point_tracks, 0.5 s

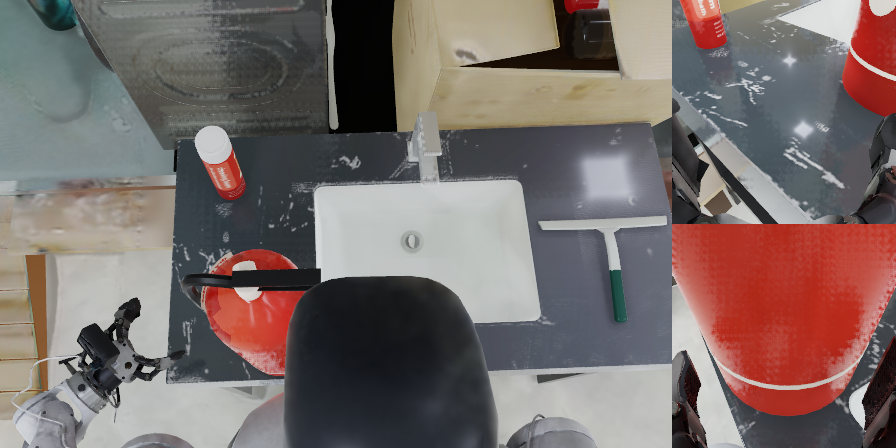R -57 221 1078, -88 -41 24, 47 -84 29, 114. L -310 180 1083, 70 -66 27, 71 67 -23, 116. Camera 1163, 0 -32 -95
0: (363.8, 379.4, 1.050)
1: (285.4, 381.9, 1.059)
2: (321.7, 314.7, 1.097)
10: (109.3, 372.7, 1.050)
11: (188.0, 351.3, 1.068)
12: (139.0, 298.0, 1.099)

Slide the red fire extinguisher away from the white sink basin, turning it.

0: (355.6, 372.5, 1.053)
1: (277.6, 376.3, 1.061)
2: (312.8, 309.0, 1.099)
10: (109.2, 372.5, 1.050)
11: (187.9, 351.2, 1.068)
12: (139.1, 297.9, 1.098)
